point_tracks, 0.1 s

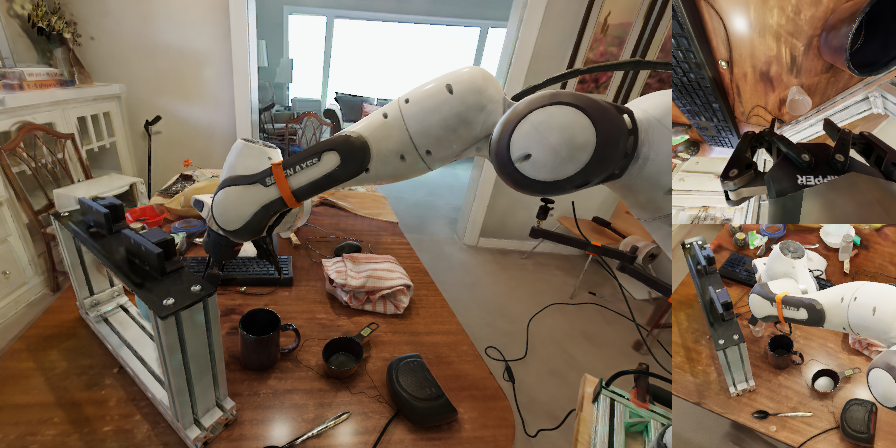R -276 149 704, -40 85 34, 19 44 -88, 80. Camera 572, 8 -90 -44
0: (221.5, 247.4, 0.664)
1: (208.5, 280.7, 0.748)
2: (201.0, 310.4, 0.660)

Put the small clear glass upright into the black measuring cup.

0: (221.4, 248.7, 0.662)
1: (208.8, 281.7, 0.747)
2: (201.2, 311.8, 0.659)
